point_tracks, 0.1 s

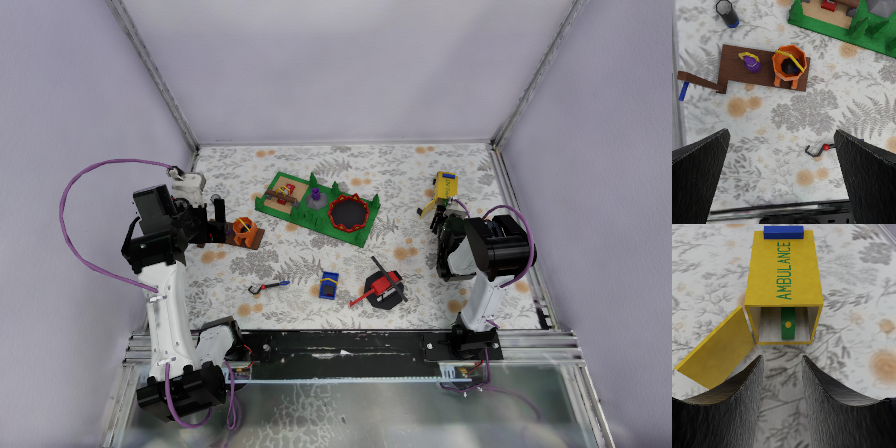R 348 -34 1068, 21 -74 64, 98 18 -12, 34. L -315 3 820, 7 -32 94, 100 6 -6, 88. Camera 965, -2 -51 -86
0: (444.3, 242.1, 0.991)
1: (435.8, 211.9, 1.071)
2: (453.0, 214.8, 1.065)
10: (183.9, 243.7, 0.707)
11: (229.9, 226.6, 0.817)
12: (187.1, 224.0, 0.823)

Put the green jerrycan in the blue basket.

0: (444.9, 242.7, 0.998)
1: (436.5, 213.1, 1.080)
2: (453.2, 215.9, 1.074)
10: (183.9, 243.7, 0.707)
11: (230.1, 226.6, 0.817)
12: (187.0, 223.9, 0.823)
